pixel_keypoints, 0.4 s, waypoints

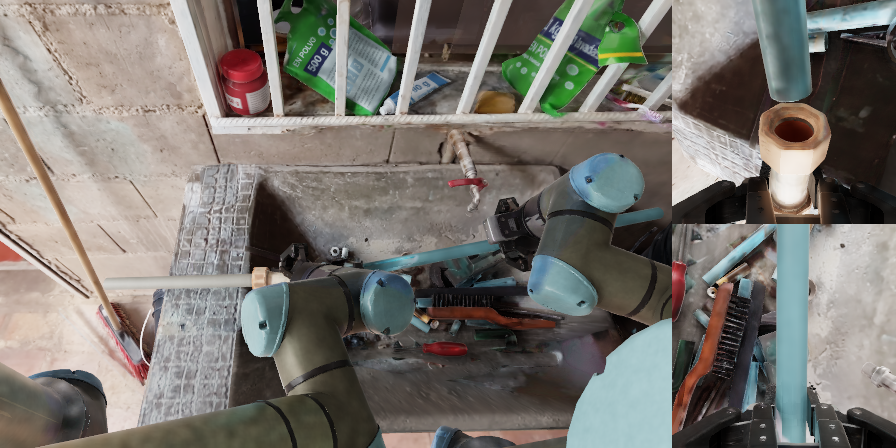R 314 39 791, -6 28 96, -20 -94 27, 26. L -103 102 747, -52 3 85, 2 100 -2, 32. Camera 892, 2 -53 -85

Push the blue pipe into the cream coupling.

R671510501643542505640527496 L475593500444591501444575500
